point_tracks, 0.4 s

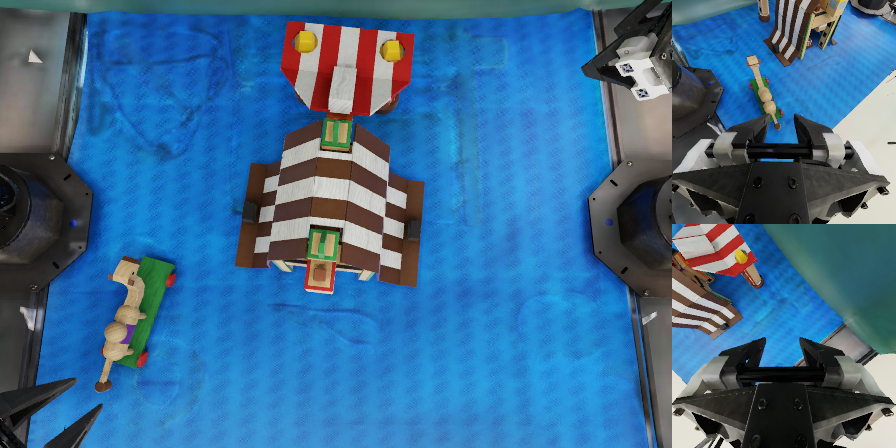R 296 -189 495, -34 -10 94, 66 -73 16, 57. L -301 206 537, 53 -45 72, 77 61 -18, 37. Camera 678, 0 -20 -98
0: (743.3, 9.3, 0.383)
1: (592.4, 71.8, 0.489)
2: (632.9, 23.2, 0.502)
10: (-39.4, 491.9, 0.450)
11: (92.4, 419.0, 0.531)
12: (59.6, 385.5, 0.542)

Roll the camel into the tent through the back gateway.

0: (739.9, 6.6, 0.382)
1: (589.5, 70.9, 0.488)
2: (630.6, 21.3, 0.501)
10: (-25.3, 488.2, 0.479)
11: (96.4, 414.1, 0.552)
12: (63.1, 381.8, 0.560)
